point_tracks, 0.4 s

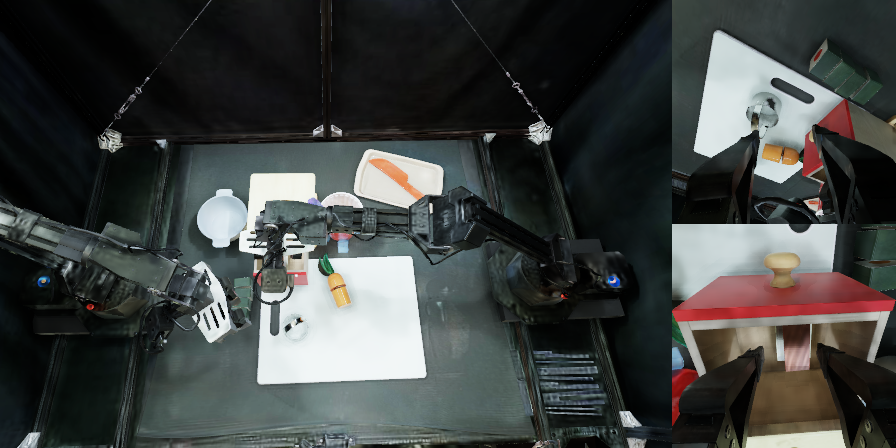R -127 71 898, -6 41 91, -100 -1 -7, 45. L -185 173 770, 28 45 85, -49 -69 53, 46. Camera 919, 1 -41 -91
0: (276.5, 235.0, 0.789)
1: (294.7, 255.5, 0.900)
2: (265.9, 255.4, 0.896)
10: (207.0, 294.3, 0.668)
11: (235.2, 299.5, 0.787)
12: (247.4, 326.9, 0.752)

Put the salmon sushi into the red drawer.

0: (276.1, 235.5, 0.788)
1: (284.2, 255.5, 0.898)
2: (275.3, 255.5, 0.897)
10: (207.1, 294.2, 0.668)
11: (235.3, 299.6, 0.787)
12: (247.4, 326.6, 0.753)
